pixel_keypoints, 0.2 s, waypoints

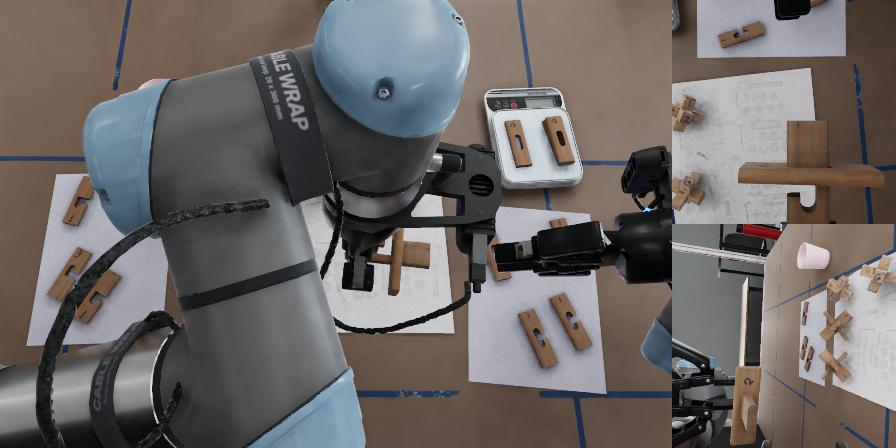R 191 38 563, -94 11 33, 34 30 89, 45. L 24 23 535, -1 35 94, -10 93 -35, 28. Camera 809, 1 -34 -94

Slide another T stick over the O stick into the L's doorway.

R834509525713537610732547574 L533444511522527519529502499
